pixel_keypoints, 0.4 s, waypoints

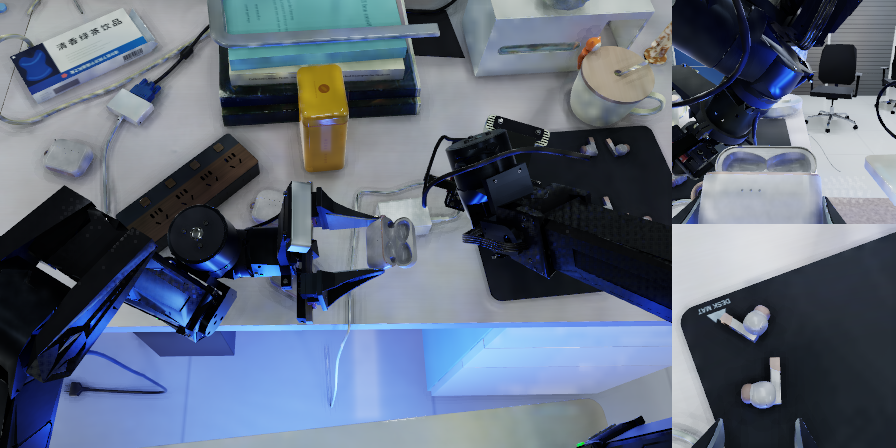R 205 -51 751, 21 -27 94, 95 29 -13, 35. L 41 25 636, 100 -6 -8, 2 90 -44, 59. Camera 688, 3 -44 -90

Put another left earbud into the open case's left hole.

R658474501632431500675450499 L432541501537556515536510487
